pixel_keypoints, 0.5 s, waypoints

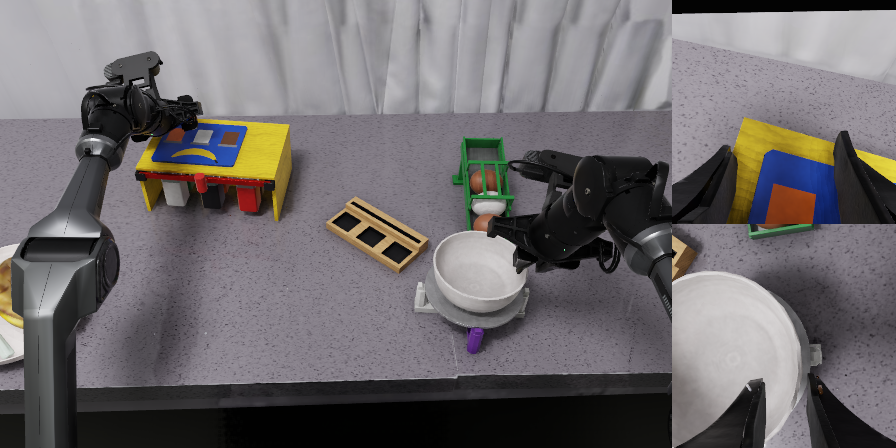R 251 44 812, -10 39 92, 98 21 2, 22. L -276 -175 1070, 8 -9 99, 98 -20 -9, 61. Camera 726, 0 -72 -69

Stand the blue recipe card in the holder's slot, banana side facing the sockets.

R738494492679541494713552494 L324344504374347502332359505
